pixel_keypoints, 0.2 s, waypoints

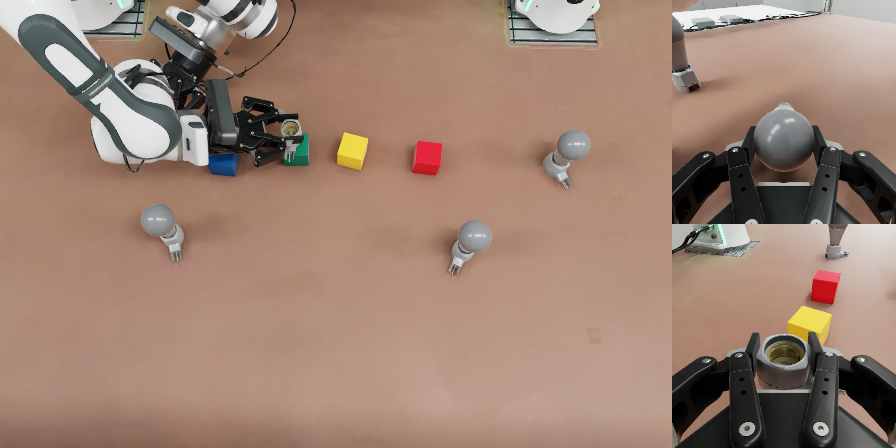R -79 -183 1053, 92 -12 36, 24 93 -29, 45. L -371 -220 1122, -58 81 7, -79 -58 19, 58. Camera 1042, 1 -31 -95

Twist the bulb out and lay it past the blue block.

R400366503460351497462369508 L353266501313331498326346505
